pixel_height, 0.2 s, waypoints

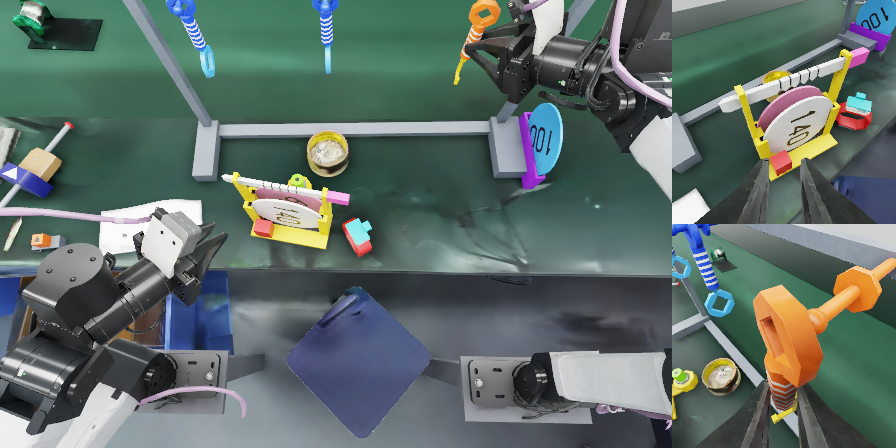R 188 425 388, -68 39 62, 68 0 74, 16. L -185 527 151, 57 43 70, 77 1 -64, 20. Camera 715, -1 95 30, 100 2 0

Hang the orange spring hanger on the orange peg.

R478045285500502500484 L213235188500500500500
